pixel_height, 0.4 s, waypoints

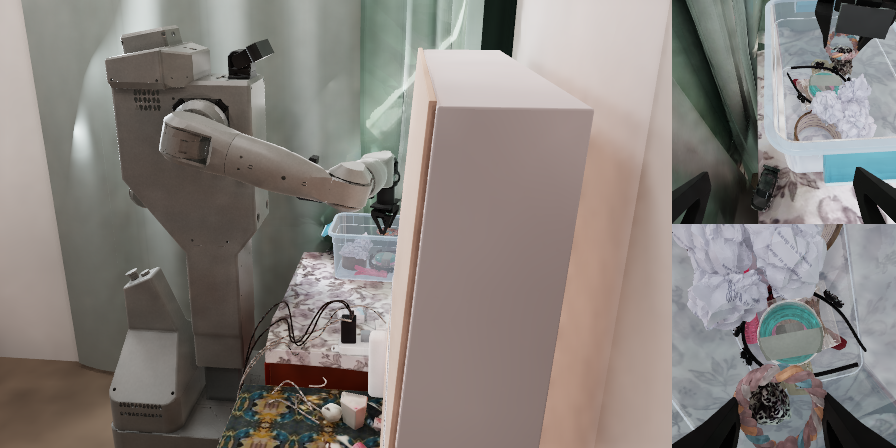R 159 716 1920, 1 100 0, 43 -1 90, 47. L -46 647 2055, 83 53 -16, -20 1 -98, 89. Camera 873, 0 34 94, 100 0 0

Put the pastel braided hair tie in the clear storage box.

R384245093499497501456 L323195227502500500499
